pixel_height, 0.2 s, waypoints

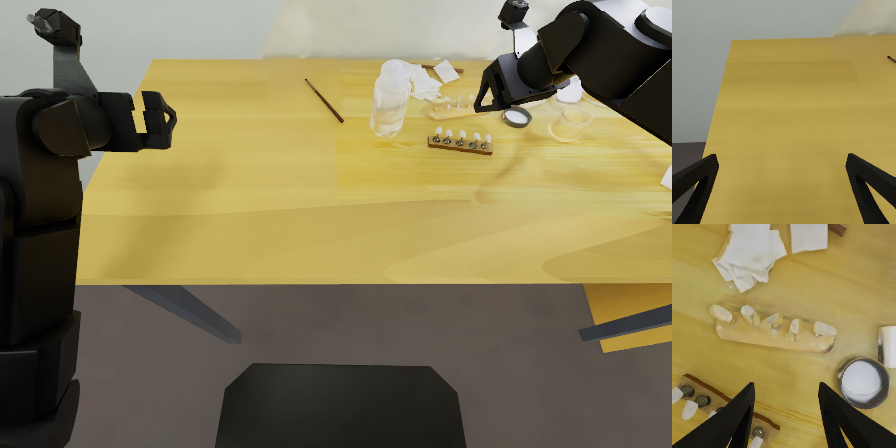R 270 330 436, -15 90 41, 94 0 34, 48. L -281 290 346, 1 58 82, 100 0 -2, 99. Base. Camera 386, 1 86 51, 100 -1 0

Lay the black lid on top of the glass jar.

R498105050494499497490 L135116096500500500500 B500500500
